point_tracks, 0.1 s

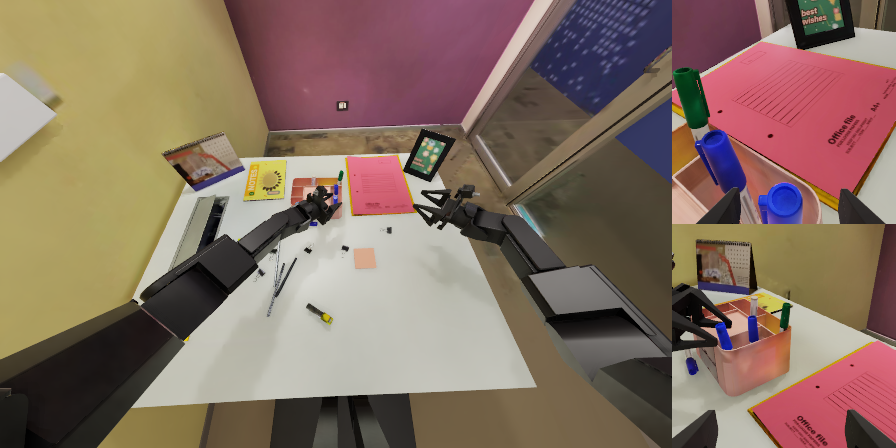R 260 -74 573, -82 -46 35, 57 -71 41, 60. L -5 -86 674, 72 -44 54, 64 71 -28, 46. Base. Camera 661, 0 -50 -87
0: (462.5, 217.5, 0.531)
1: (415.9, 208.7, 0.557)
2: (426.0, 191.5, 0.590)
10: (308.0, 213.7, 0.608)
11: (340.7, 206.4, 0.664)
12: (328.9, 193.9, 0.683)
base: (0.000, 0.000, 0.000)

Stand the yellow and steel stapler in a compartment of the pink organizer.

0: (462.4, 217.6, 0.532)
1: (415.7, 208.9, 0.557)
2: (426.0, 191.6, 0.590)
10: (307.3, 212.2, 0.592)
11: (342.0, 206.7, 0.647)
12: (328.2, 191.6, 0.668)
